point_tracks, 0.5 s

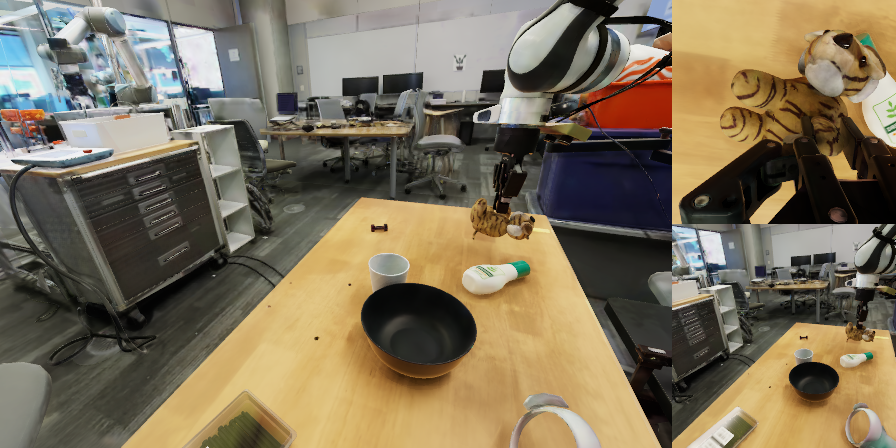R 364 -40 639, -3 94 33, -24 32 -92, 21. Camera 394, -5 -90 -43
0: (513.6, 150.2, 0.599)
1: (498.4, 203.7, 0.658)
2: (503.6, 208.4, 0.620)

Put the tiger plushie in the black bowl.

0: (508.5, 126.0, 0.540)
1: (493.1, 188.1, 0.589)
2: (495.6, 190.2, 0.571)
